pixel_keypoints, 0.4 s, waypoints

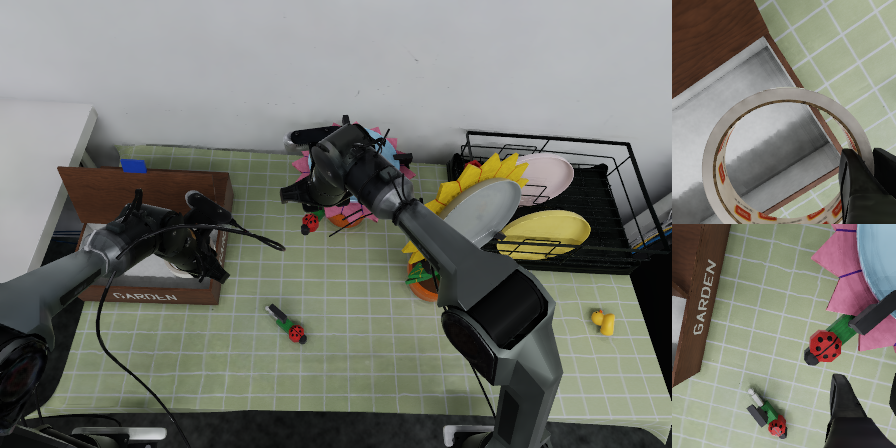R -29 -39 746, -19 23 96, 96 -15 23, 25. L -235 72 781, 4 32 95, 82 53 -21, 8. Camera 893, 8 -47 -88

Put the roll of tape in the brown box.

R472504539450546525477526533 L327536572356562565347556561
